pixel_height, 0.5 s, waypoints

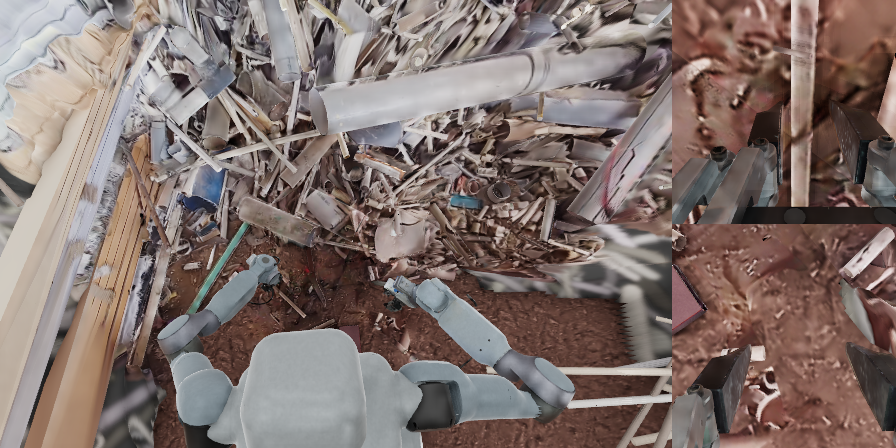R 176 1353 303, -33 93 19, 50 0 87, 61. L -277 1505 383, -2 100 2, 66 0 75, 29. Camera 1522, -1 91 41, 100 1 0

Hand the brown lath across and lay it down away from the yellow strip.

R388297169500500500499 L275288015500501500495
